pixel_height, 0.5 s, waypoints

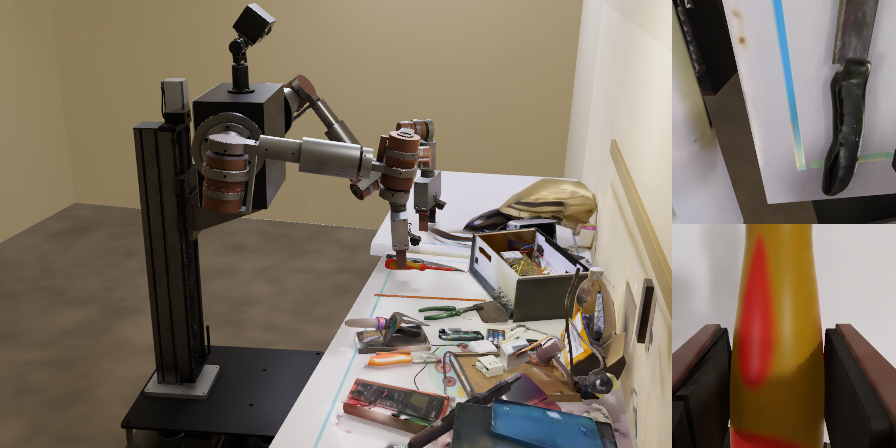R 175 769 1818, 8 100 -2, -7 -1 -100, 27. L 273 752 2074, 4 100 -2, -38 -1 -93, 72. Base. Camera 869, 0 34 94, 100 0 0

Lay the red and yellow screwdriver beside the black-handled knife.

R401252120501493499473 L433214143501501505500
